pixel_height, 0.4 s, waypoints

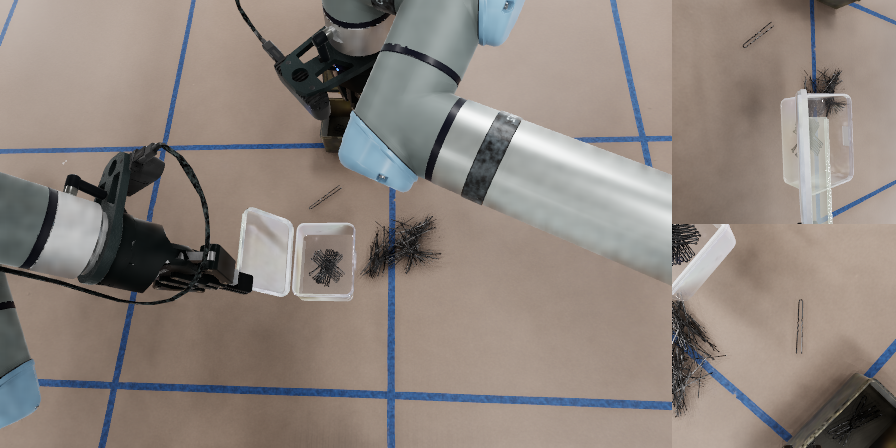R -15 585 399, 0 100 0, -60 0 80, 16. L -170 547 159, 62 78 -2, 78 -62 -3, 5. Camera 706, -10 92 39, 99 10 0

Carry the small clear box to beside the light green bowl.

R341166061500500501499 L118278163500448499496
